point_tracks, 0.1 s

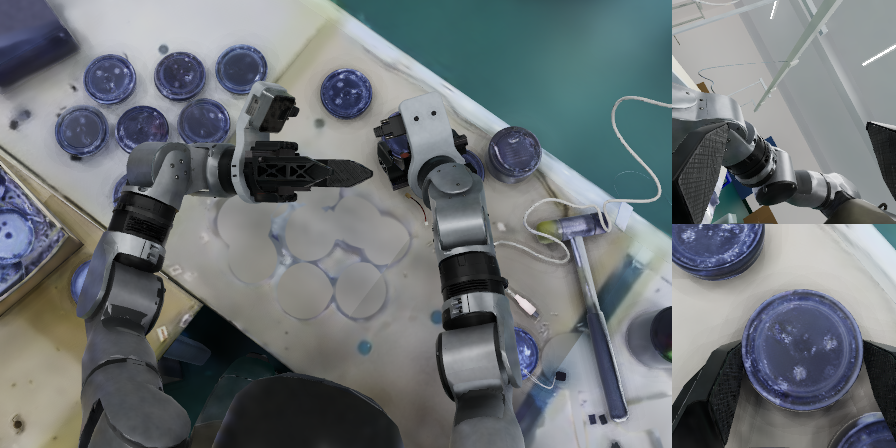R 89 -105 1007, -22 -49 85, 95 -30 7, 65. L 6 -53 789, 88 4 -48, -48 4 -88, 77. Camera 973, 0 -21 -98
0: (440.7, 181.3, 0.905)
1: (376.1, 148.2, 1.004)
2: (441.2, 127.8, 1.010)
10: (240.1, 167.5, 0.846)
11: (317.2, 167.7, 0.746)
12: (365.5, 169.3, 0.831)

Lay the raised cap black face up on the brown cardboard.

0: (441.3, 179.6, 0.904)
1: (386.0, 143.8, 1.003)
2: (432.4, 128.8, 1.007)
10: (240.1, 167.5, 0.846)
11: (317.1, 167.7, 0.746)
12: (365.6, 169.3, 0.831)
